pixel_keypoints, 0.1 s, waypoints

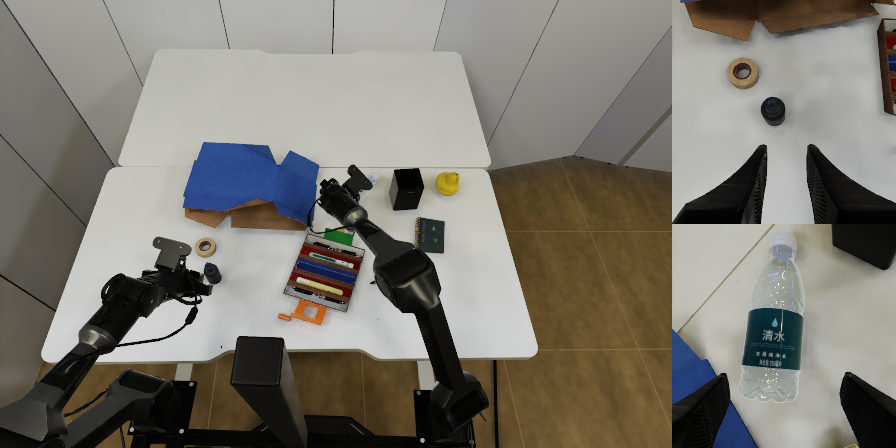R 25 -62 1128, 13 -4 99, 69 72 -6, 77. L -315 116 902, 11 -2 99, 97 22 -10, 26. Camera 997, 3 -54 -84

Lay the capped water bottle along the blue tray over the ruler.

R508460510502437507524483510 L330591500369583499347574501
